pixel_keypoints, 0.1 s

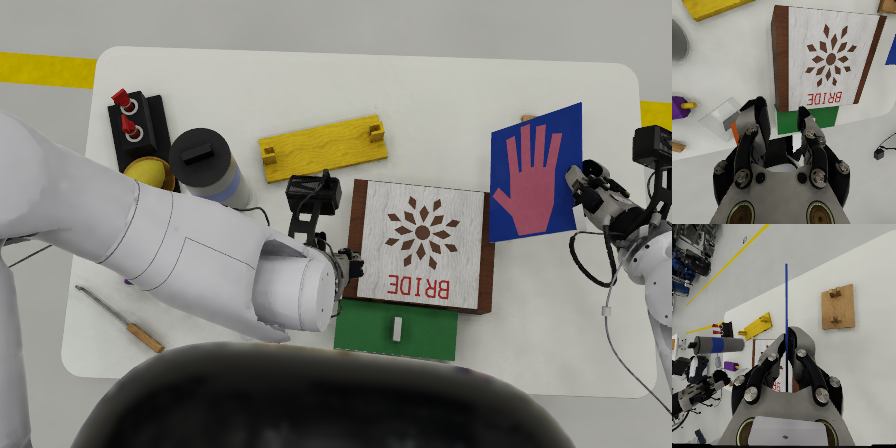R 327 -69 882, -31 -62 72, 83 18 52, 3. L 3 48 923, 24 -11 96, 97 6 -24, 38. Camera 1092, 0 -20 -98

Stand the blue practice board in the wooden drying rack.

R792469497738391507749395501 L479573500519552501485548499
